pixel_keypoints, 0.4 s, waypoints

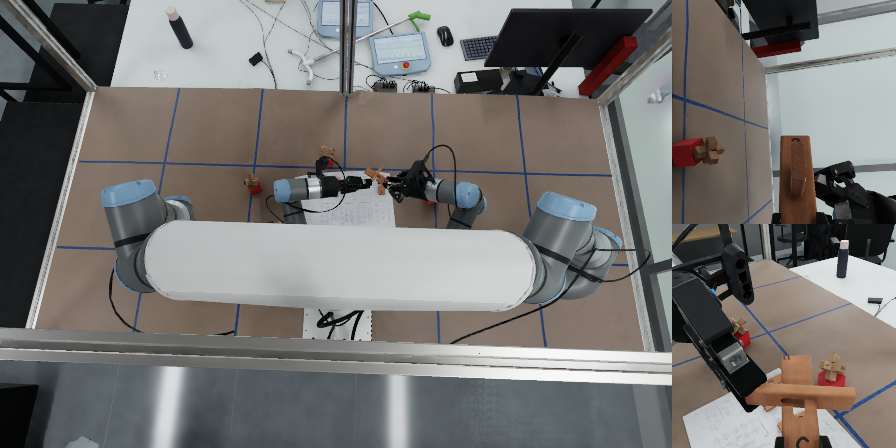R 186 -147 1434, -69 -20 69, 52 -80 30, 27. L 111 -143 1430, 97 -10 22, 19 -20 -96, 28. Camera 1635, -1 -30 -95

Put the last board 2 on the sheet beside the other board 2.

R584448501554445504557438498 L494441500528436509527438491
